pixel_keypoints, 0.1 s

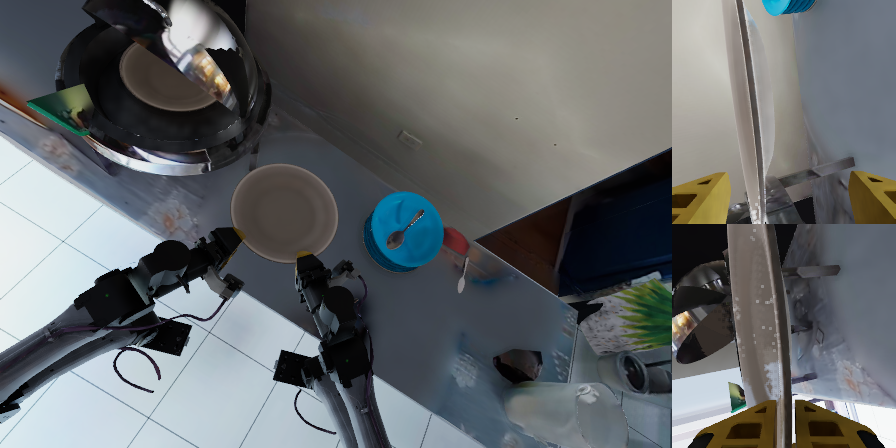R -79 75 750, -41 -75 53, -16 63 76, 4. L -221 44 719, 59 -34 73, -53 52 68, 56. Camera 988, 28 -36 -89

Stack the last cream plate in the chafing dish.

R486616500466545504465552497 L355559501401533495410512499
